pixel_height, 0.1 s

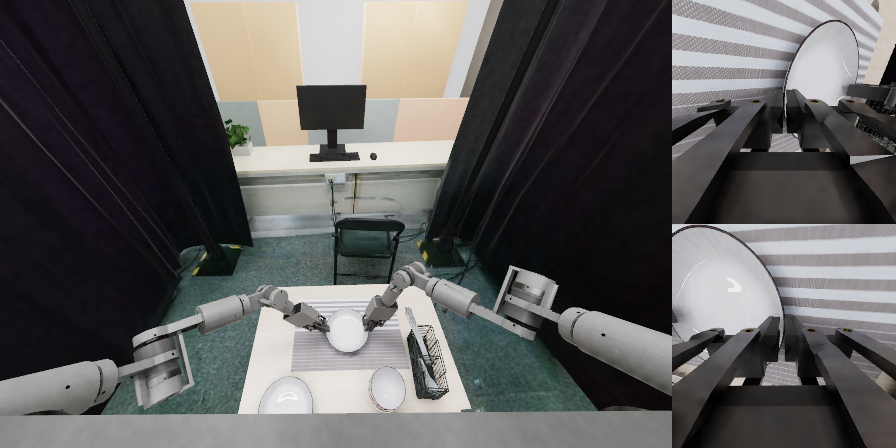R 130 960 416, -22 98 -2, 97 22 6, 5. L -51 961 412, 54 84 4, 84 -55 5, 3. Base. Camera 1003, 0 67 74, 100 1 0

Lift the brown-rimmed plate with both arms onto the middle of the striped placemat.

R368328042500501500514 L325329042500500500516 B500500500
